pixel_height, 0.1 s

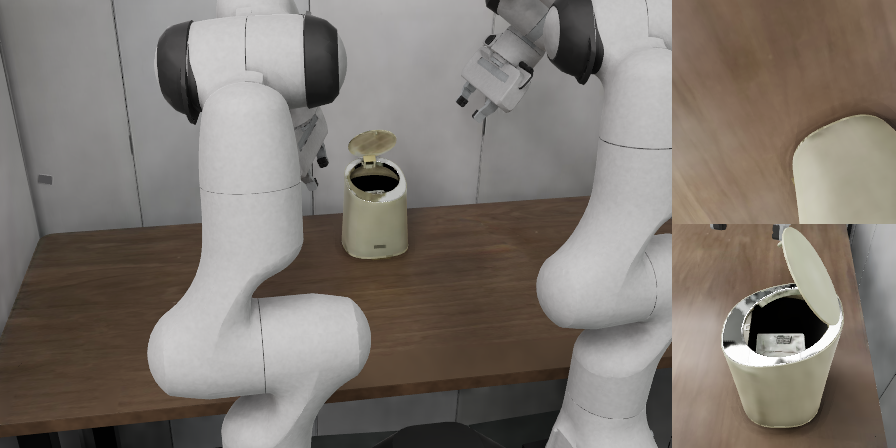R 265 501 1415, -61 78 -13, -20 1 98, 78. L -34 590 1307, 38 92 -2, 20 -7 98, 78. Camera 782, 0 47 88, 100 0 0

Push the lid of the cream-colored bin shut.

R470108281500500500501 L321178163493462485499
